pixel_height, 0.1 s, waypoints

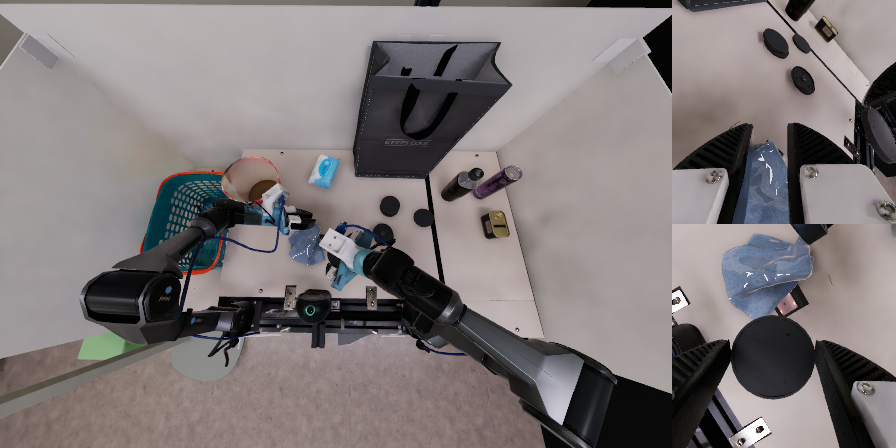R 10 548 71, -36 91 23, 54 0 84, 73. L -85 588 188, 88 48 7, 37 -58 -73, 27. Camera 690, 0 96 28, 100 0 0

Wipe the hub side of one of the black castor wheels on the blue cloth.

R342256131497500496482 L311218109500499497499
